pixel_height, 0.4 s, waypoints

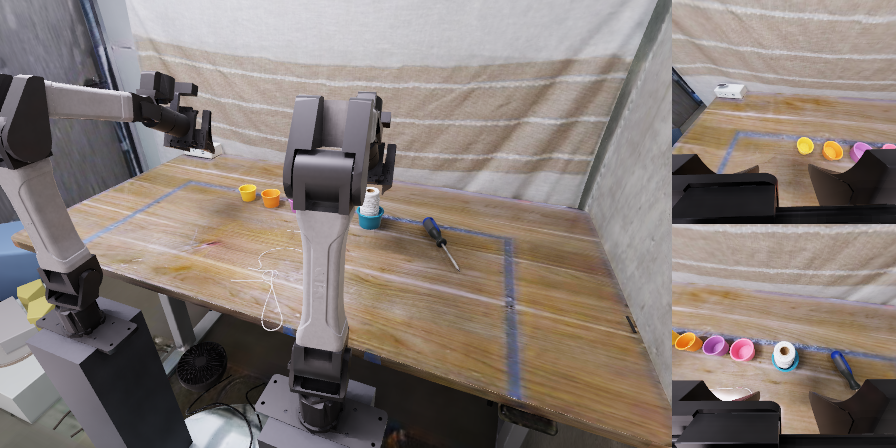R 73 388 784, 15 69 71, 98 0 -20, 74. L -376 347 949, 22 49 84, 97 -1 -25, 74. Camera 539, 0 53 85, 100 0 0

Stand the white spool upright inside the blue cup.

R366185167503501499501 L200150193500500500500
